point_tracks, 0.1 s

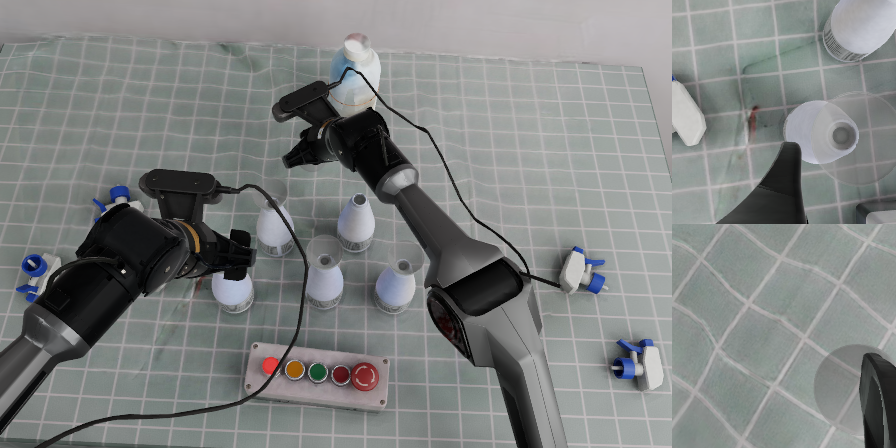R -38 -130 941, -33 -10 94, 87 -43 26, 8. L -149 30 713, 10 4 99, 99 12 -10, 67. Camera 861, 3 -44 -90
0: (337.0, 139.7, 0.828)
1: (304.2, 145.9, 0.937)
2: (319.9, 138.9, 0.945)
10: (175.4, 249.2, 0.593)
11: (247.0, 253.3, 0.708)
12: (177.8, 244.6, 0.717)

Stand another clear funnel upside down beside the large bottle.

0: (336.3, 145.0, 0.840)
1: (306.6, 150.4, 0.950)
2: (317.9, 145.1, 0.956)
10: (177.7, 256.8, 0.592)
11: (246.2, 259.3, 0.708)
12: (175.4, 249.3, 0.714)
